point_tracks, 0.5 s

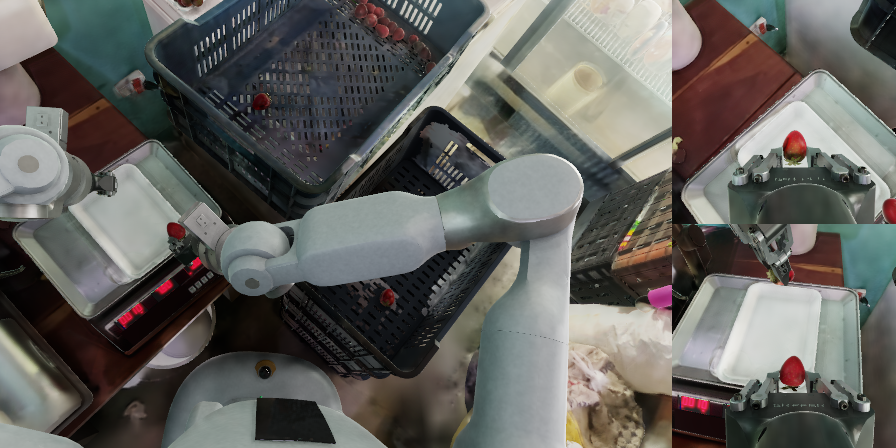R -299 16 791, -65 -11 75, 57 -73 38, 30. L -421 -68 767, -20 -3 98, 98 2 20, 27. Camera 989, 19 -31 -93
0: (203.1, 241.8, 0.701)
1: (167.5, 242.5, 0.782)
2: (186.2, 222.9, 0.800)
10: (78.8, 182.0, 0.650)
11: (119.2, 187.1, 0.772)
12: (90.9, 186.1, 0.763)

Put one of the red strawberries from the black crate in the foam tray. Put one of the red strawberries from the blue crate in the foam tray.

0: (178.6, 230.5, 0.726)
1: (145.8, 230.1, 0.806)
2: (164.7, 212.6, 0.825)
10: (72.0, 184.5, 0.687)
11: (110.6, 195.2, 0.809)
12: (84.6, 197.2, 0.800)
